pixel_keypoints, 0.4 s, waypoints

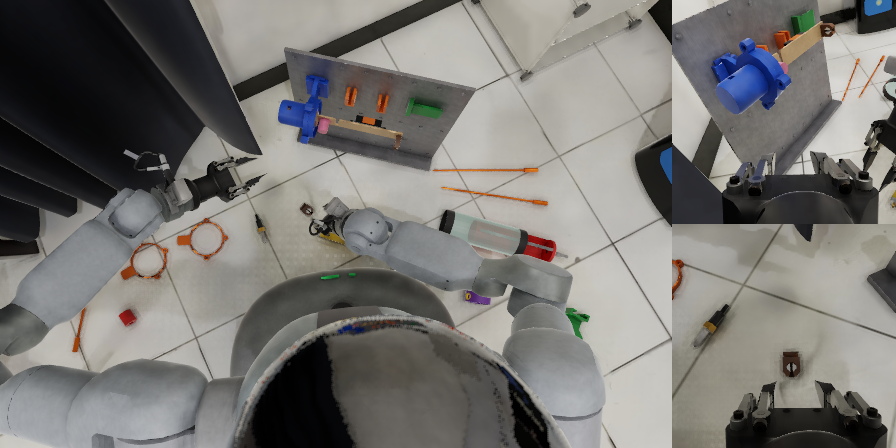R -47 -28 1216, -38 -15 91, 63 -76 14, 43. L -180 -132 1017, 69 -39 61, 44 89 7, 40. Camera 1268, 0 -18 -98

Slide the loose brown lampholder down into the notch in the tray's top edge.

R487489557465494552480466553 L379441500430435500416397499
